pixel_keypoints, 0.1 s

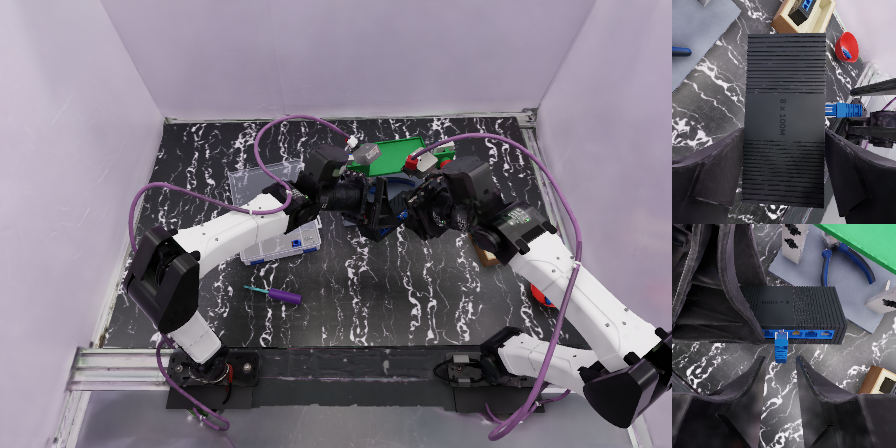R 156 -14 822, -49 -18 86, 75 -58 31, 27. L 101 -18 872, 84 1 55, 53 23 -81, 67. Camera 939, -2 -51 -86

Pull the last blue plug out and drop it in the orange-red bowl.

R615506517566499517580481514 L500486500557493508537483492
